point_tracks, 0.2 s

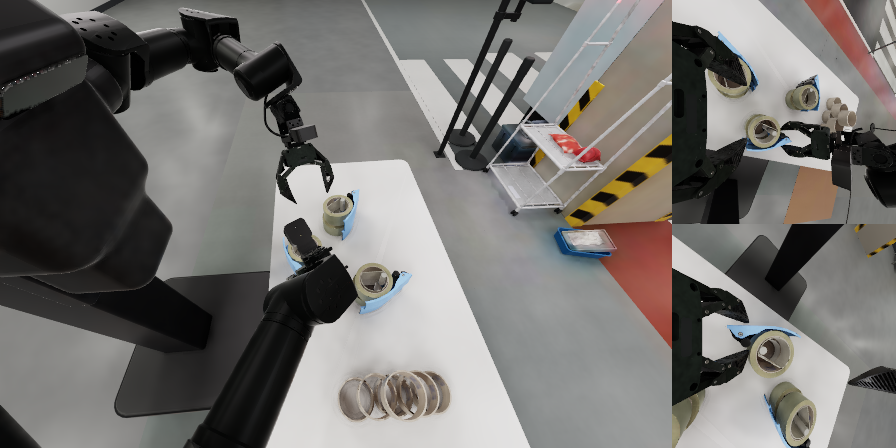R -90 134 685, -31 15 94, 81 -47 35, 55. L -65 -58 693, 25 90 36, -88 37 -30, 95. Camera 717, 0 -60 -80
0: (314.3, 272.3, 0.573)
1: (293.2, 278.0, 0.672)
2: (315.8, 263.9, 0.698)
10: (300.9, 162.9, 0.649)
11: (295.2, 210.9, 0.675)
12: (331.1, 197.2, 0.710)

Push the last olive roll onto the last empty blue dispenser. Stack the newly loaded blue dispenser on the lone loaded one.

0: (315.5, 273.4, 0.555)
1: (293.6, 279.7, 0.654)
2: (317.3, 265.1, 0.681)
10: (301.0, 153.3, 0.660)
11: (295.6, 200.9, 0.687)
12: (330.9, 187.7, 0.721)
